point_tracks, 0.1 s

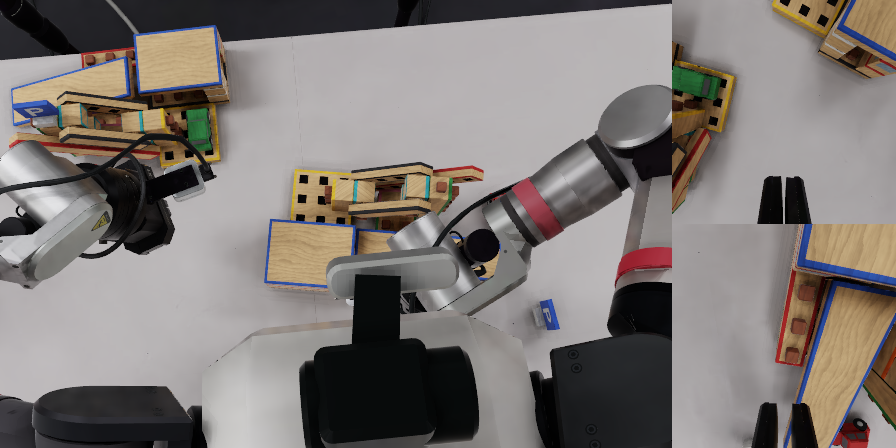R 118 88 1098, 1 14 99, -9 -99 14, 7. L -245 -19 1067, 24 4 97, 40 91 -14, 0. Camera 1224, 0 -15 -99
0: (429.1, 279.7, 0.979)
1: (420.5, 295.4, 1.096)
2: (418.5, 276.3, 1.100)
10: (112.7, 205.0, 0.951)
11: (160.6, 217.1, 1.066)
12: (155.3, 204.0, 1.068)

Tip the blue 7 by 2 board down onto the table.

0: (469.7, 263.0, 0.996)
1: (456.7, 278.4, 1.113)
2: (454.9, 264.7, 1.116)
